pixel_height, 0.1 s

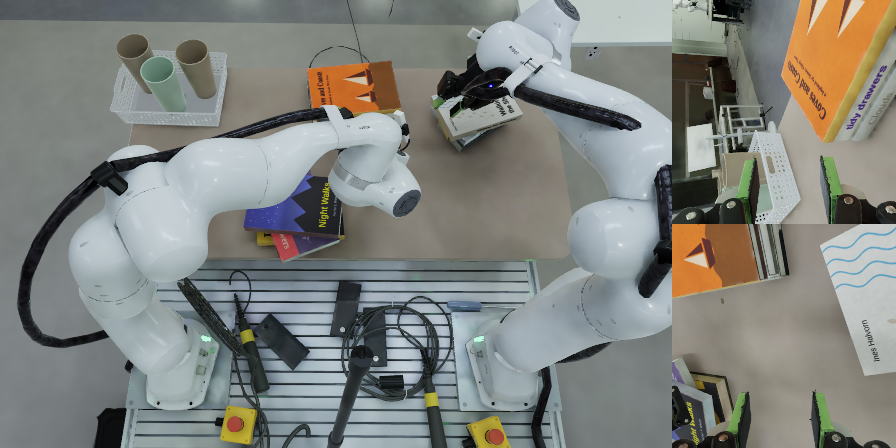R 263 978 728, -47 88 4, 88 47 -8, 46. L 12 1003 708, -37 38 85, 31 91 -27, 46. Camera 1171, 0 92 40, 100 0 0

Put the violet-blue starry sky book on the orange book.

R446107193500500500499 L333124178488489489500
